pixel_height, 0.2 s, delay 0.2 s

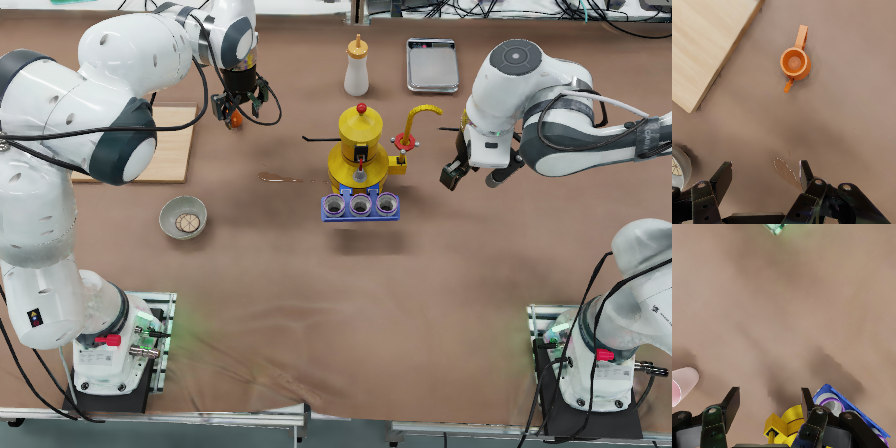R 253 907 551, 0 100 3, -75 2 -66, 62. L -234 1014 779, -10 98 -18, 78 19 60, 69. Camera 1158, -1 90 44, 100 1 0

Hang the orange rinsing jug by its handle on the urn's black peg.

R482181254499498500501 L237117122526515507501
